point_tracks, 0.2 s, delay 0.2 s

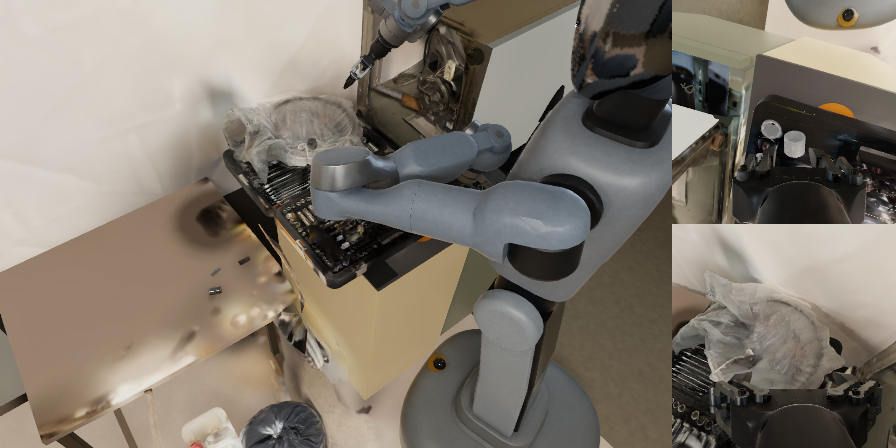R 48 -402 1315, -47 36 80, 50 -64 58, 103. L 266 -68 1257, -17 31 94, -65 67 -34, 45. Camera 941, -1 -66 -75
0: (376.5, 52.0, 1.219)
1: (342.3, 90.6, 1.279)
2: (363.5, 70.2, 1.351)
10: (453.8, 180.9, 1.145)
11: (428.4, 206.6, 1.246)
12: (442.5, 190.7, 1.269)

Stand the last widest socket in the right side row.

10: (454.8, 182.4, 1.142)
11: (429.4, 208.4, 1.243)
12: (443.3, 191.9, 1.265)
